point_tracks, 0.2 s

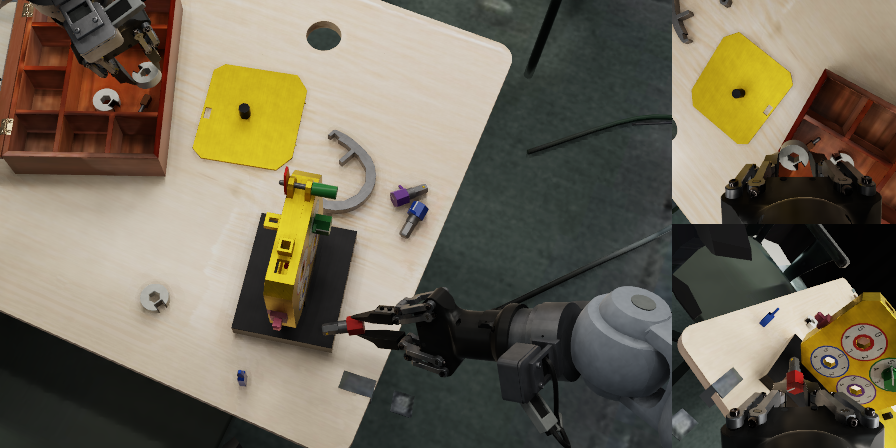R 28 112 975, -82 -1 58, -21 -93 -31, 19. L -236 -187 1086, 16 25 96, -85 52 0, 34. Camera 1015, 0 -39 -92
0: (458.5, 333.6, 0.906)
1: (364.8, 340.5, 0.981)
2: (357.7, 309.5, 0.969)
10: (104.6, 27.6, 0.971)
11: (125.7, 84.0, 1.086)
12: (162.8, 61.2, 1.086)

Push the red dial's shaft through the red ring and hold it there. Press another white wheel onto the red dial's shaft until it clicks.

0: (459.5, 339.5, 0.901)
1: (363.2, 330.9, 0.973)
2: (360.0, 315.2, 0.965)
10: (107.7, 31.2, 0.965)
11: (142.8, 83.7, 1.078)
12: (156.2, 74.3, 1.078)
